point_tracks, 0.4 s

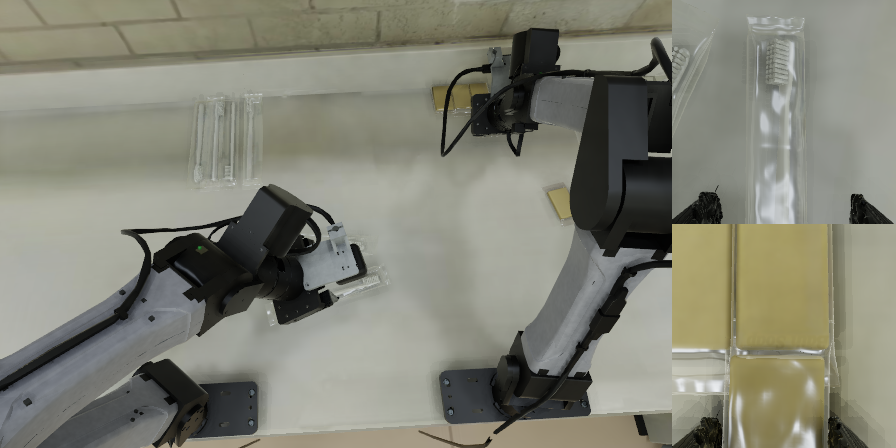R 274 -192 819, -1 -13 99, 100 -5 0, 40. L -15 87 642, 51 20 84, 29 88 -39, 47. Camera 702, -2 -39 -92
0: (512.3, 110.8, 0.700)
1: (469.7, 119.8, 0.819)
2: (502.4, 118.1, 0.819)
10: (272.6, 276.0, 0.541)
11: (332.0, 306.7, 0.629)
12: (318.7, 263.1, 0.655)

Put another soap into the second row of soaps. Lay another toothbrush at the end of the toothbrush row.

0: (527.2, 101.6, 0.654)
1: (480.2, 112.8, 0.773)
2: (514.0, 110.9, 0.773)
10: (272.6, 276.0, 0.541)
11: (332.1, 307.1, 0.628)
12: (318.6, 262.7, 0.655)
